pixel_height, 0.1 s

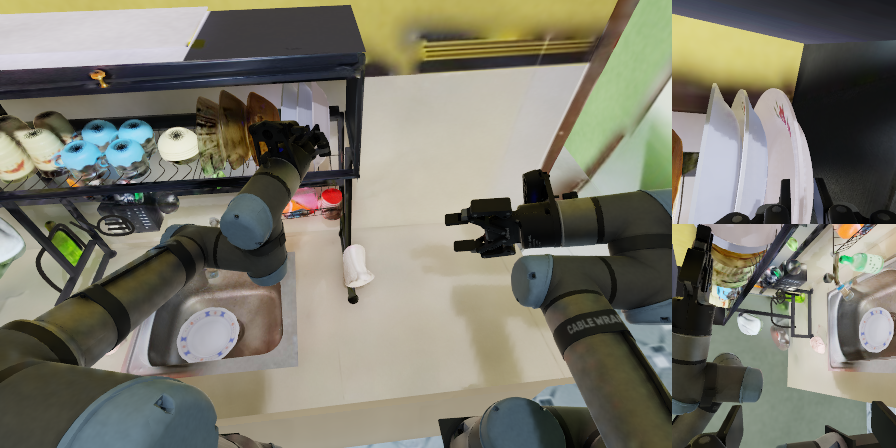R 193 495 423, -91 37 20, 39 92 7, 87. L -62 422 654, 28 9 96, 95 -18 -26, 19. Camera 1261, -2 74 67, 100 3 0

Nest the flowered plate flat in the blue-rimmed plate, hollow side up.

R449234766500500500501 L315126836500500500499
